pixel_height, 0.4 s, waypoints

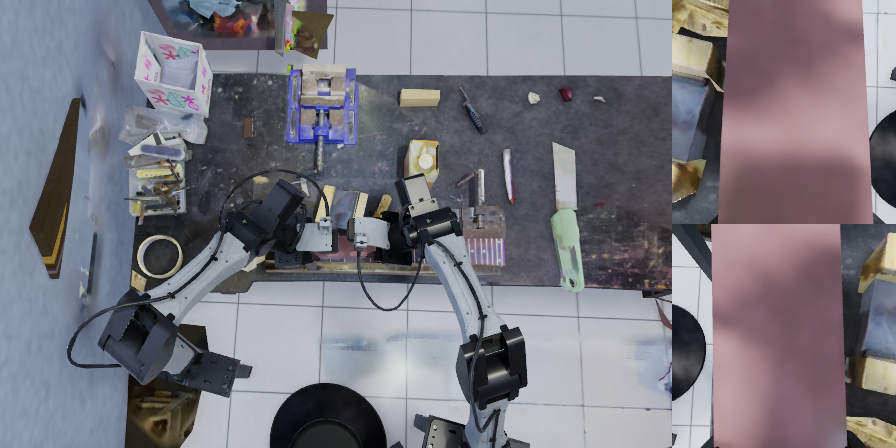R 71 1207 261, -52 85 1, 0 -1 100, 40. L -47 1213 260, 53 85 2, 2 1 -100, 44. Camera 1333, 0 97 25, 100 0 0

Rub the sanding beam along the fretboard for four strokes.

R351247125499501499460 L291248119500502501456
